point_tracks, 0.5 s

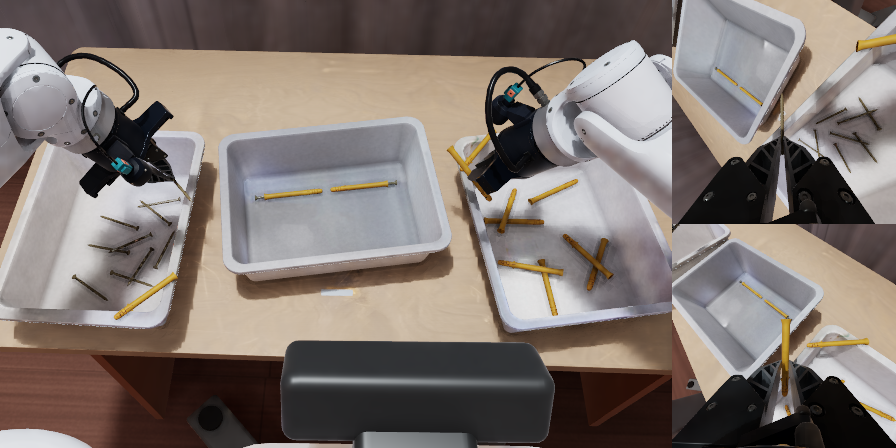R 189 -67 842, -40 22 89, 67 -59 45, 7. L -232 -69 847, 36 29 89, -69 72 4, 3. Camera 835, 0 -51 -86
0: (536.6, 144.8, 0.735)
1: (469.8, 179.9, 0.836)
2: (480.9, 168.9, 0.848)
10: (105.5, 136.8, 0.740)
11: (160.3, 179.6, 0.847)
12: (171.8, 167.4, 0.846)

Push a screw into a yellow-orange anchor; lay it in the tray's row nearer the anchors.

0: (445.0, 193.7, 0.729)
1: (368.2, 197.7, 0.813)
2: (378.9, 196.0, 0.826)
10: (185.0, 96.7, 0.727)
11: (251.5, 122.6, 0.828)
12: (262.2, 116.7, 0.817)
